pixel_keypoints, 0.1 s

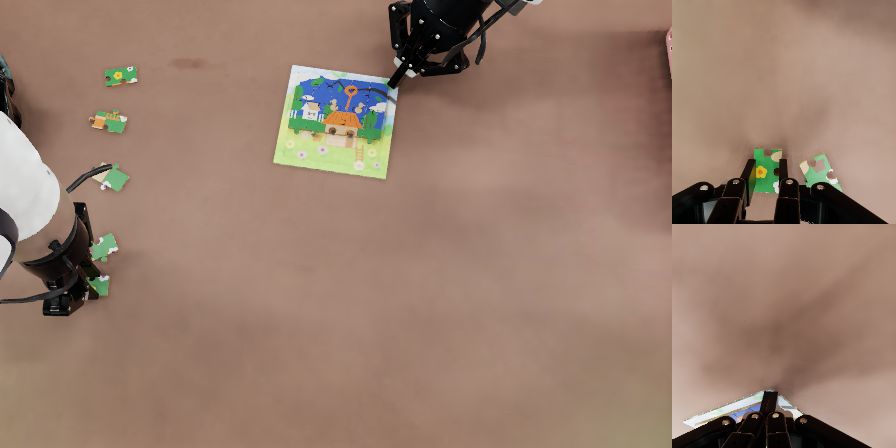R 83 -195 967, -47 59 66, 70 70 -13, 0. L -300 70 872, -1 41 91, 0 -91 41, 23. Camera 866, 1 -33 -94

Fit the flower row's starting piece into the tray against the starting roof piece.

R613180500556276501569294500 L219530500256566498251608502
